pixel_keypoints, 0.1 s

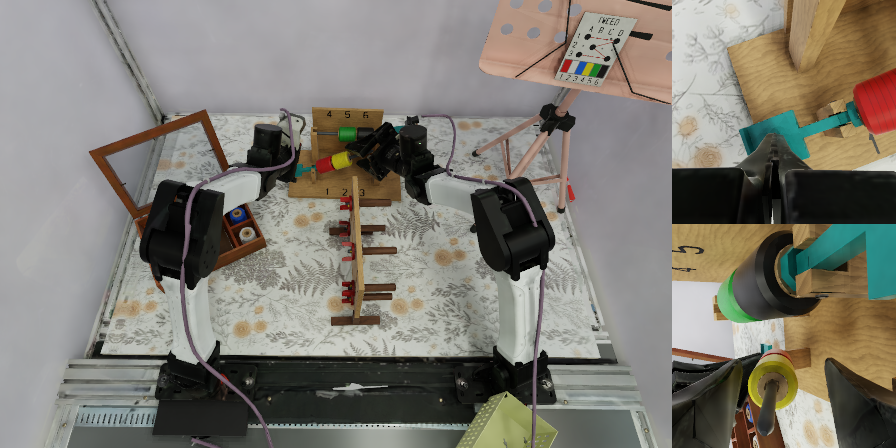R 53 -178 1006, -56 -47 68, 47 49 73, 60. L -110 -150 1033, 31 -37 88, 93 33 -18, 0. Camera 896, 1 -50 -87

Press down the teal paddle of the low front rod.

R557421487517378484531410490 L437436504461421505454418505
